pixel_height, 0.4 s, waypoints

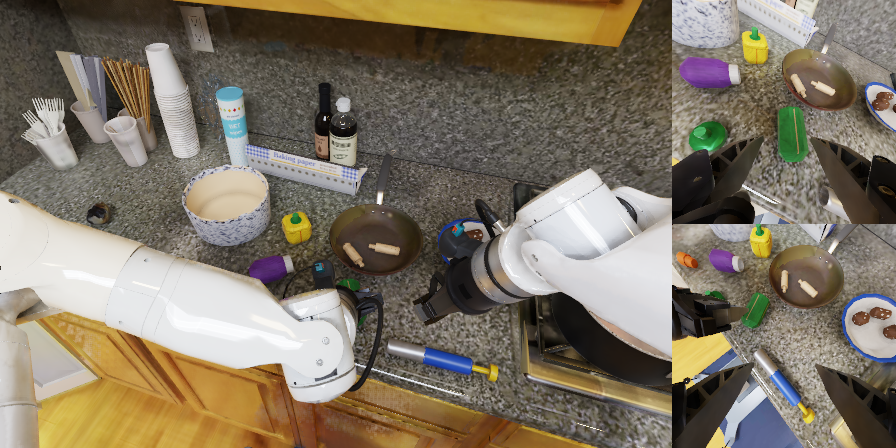R 163 526 339, -21 91 35, 86 1 51, 73. L 12 599 376, 14 75 65, 96 -27 10, 59. Camera 668, 0 72 69, 100 0 0

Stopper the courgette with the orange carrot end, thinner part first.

R440299141500500499501 L285298073494553505495
